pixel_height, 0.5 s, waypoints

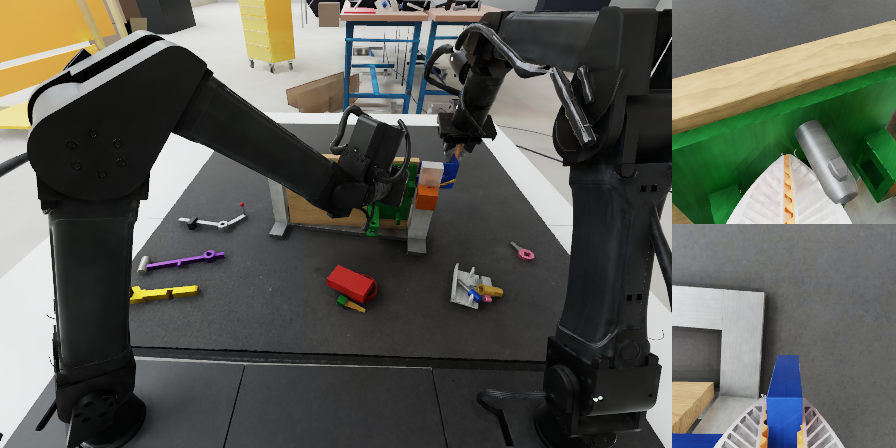R 252 307 583, 2 97 25, 100 0 -9, 12. L 107 323 523, 41 41 81, 89 1 -45, 0. Camera 487, 0 65 76, 100 0 0

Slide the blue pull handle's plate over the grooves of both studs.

R448158179500500500488 L389179164500499500500
